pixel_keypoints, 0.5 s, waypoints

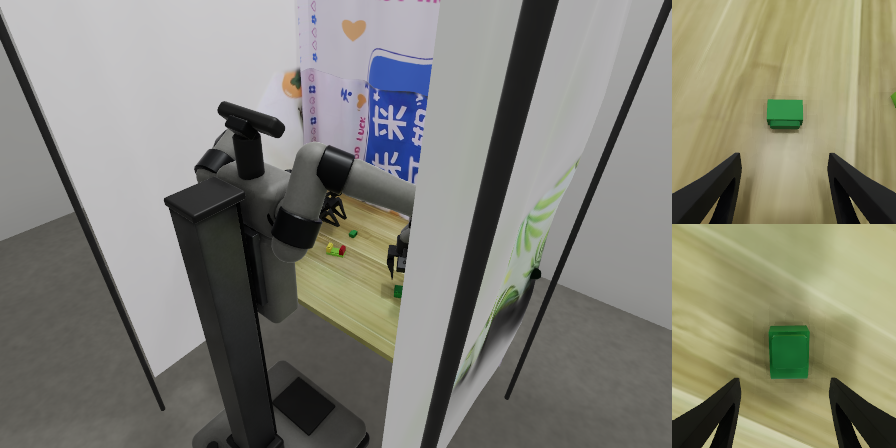R 206 165 1259, -4 91 40, -98 -11 16, 56. L 17 -13 1542, 67 74 6, -48 50 -72, 55. Camera 912, 0 -83 -56

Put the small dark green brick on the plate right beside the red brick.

R570527500579581499552576501 L491472500508515498518499503
